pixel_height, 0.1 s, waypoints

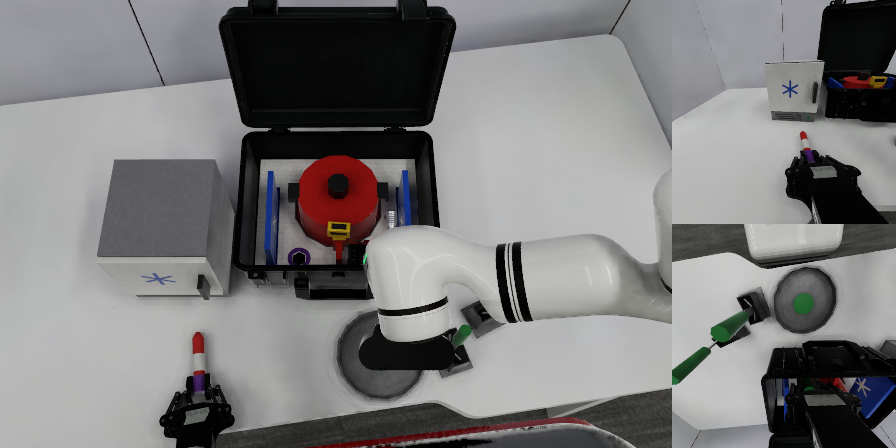R 58 732 303, 0 87 49, -100 0 -1, 27. L -184 812 134, -15 50 85, 99 0 17, 19. Camera 827, 0 91 42, 100 0 0

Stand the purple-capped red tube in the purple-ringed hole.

R379248095502500500499 L200387016500500500481
